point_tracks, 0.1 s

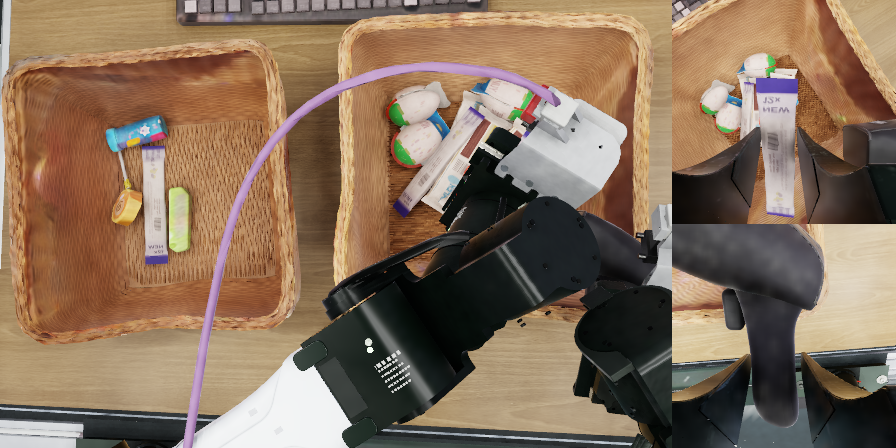R 245 104 592, 13 -37 92, 99 9 -11, 40. L 156 -41 585, 49 -64 59, 84 54 -11, 29. Camera 855, -11 -3 -99
0: (657.7, 431.2, 0.482)
1: (581.0, 338.5, 0.596)
2: (651.5, 346.1, 0.589)
10: (464.7, 271.6, 0.514)
11: (541.2, 191.9, 0.583)
12: (492.2, 162.0, 0.588)

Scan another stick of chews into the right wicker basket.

0: (657.3, 430.6, 0.482)
1: (604.0, 340.7, 0.594)
2: (627.6, 343.2, 0.591)
10: (472.8, 252.4, 0.530)
11: (543.4, 171.3, 0.596)
12: (499.2, 145.8, 0.601)
